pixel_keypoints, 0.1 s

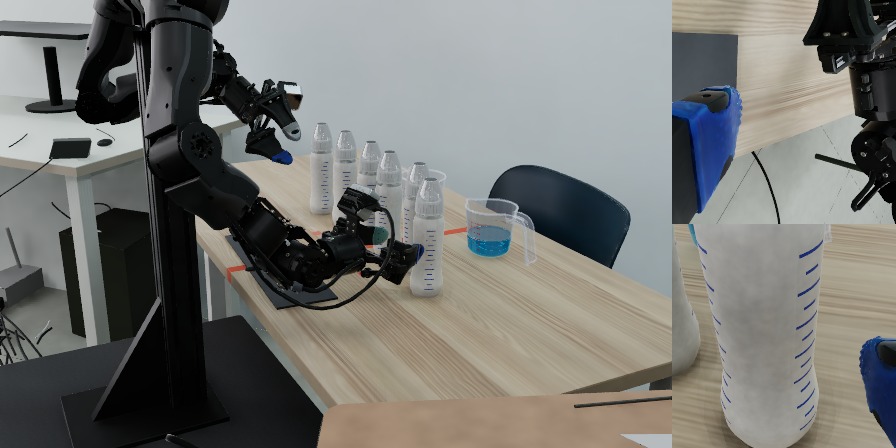R 95 28 1120, 76 -14 63, 64 28 -71, 67. L -76 -127 1232, 67 69 -27, 26 -56 -79, 53. Camera 508, 0 -94 -34

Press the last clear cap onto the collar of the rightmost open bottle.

R481558476524524480566552475 L409316500459363498450407501
